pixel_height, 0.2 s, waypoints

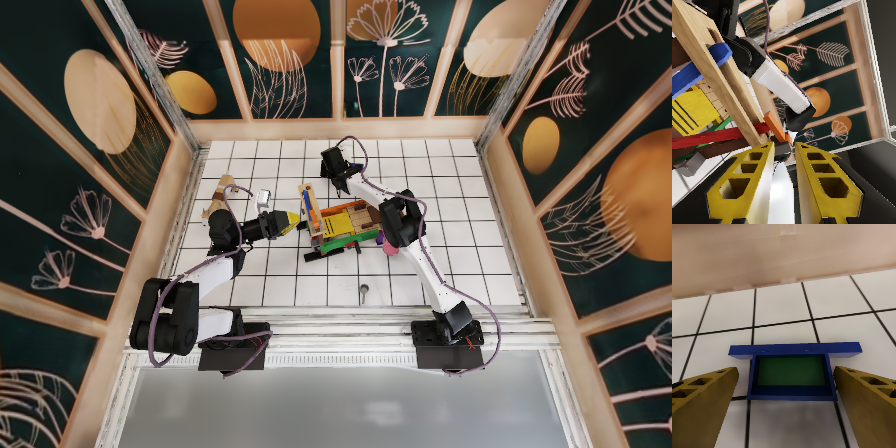R 9 910 780, 3 62 79, 99 7 -10, 92. L -117 713 435, 96 -4 28, 6 -94 -33, 18. Camera 951, -1 86 51, 100 1 0

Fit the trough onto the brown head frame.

R343169029498500498501 L296219238500500500501
